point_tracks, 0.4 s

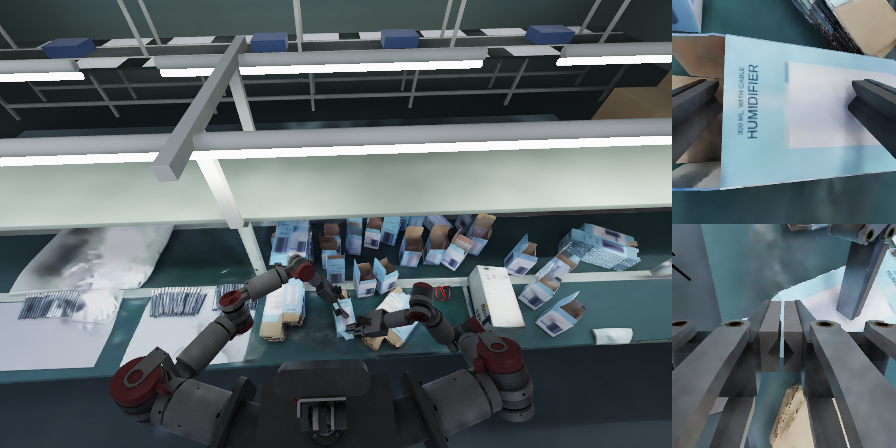R 54 416 1064, -58 41 71, 24 -75 62, 2. L 43 371 1180, 55 65 53, 16 54 -83, 82. Camera 1210, -1 -64 -76
0: (369.7, 324.9, 0.979)
1: (349.0, 332.0, 1.057)
2: (350.1, 326.4, 1.071)
10: (330.6, 294.4, 1.117)
11: (348.0, 318.0, 1.138)
12: (343.7, 299.4, 1.223)

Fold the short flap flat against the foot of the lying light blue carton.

0: (370.4, 328.2, 0.982)
1: (349.2, 334.5, 1.060)
2: (350.3, 329.3, 1.073)
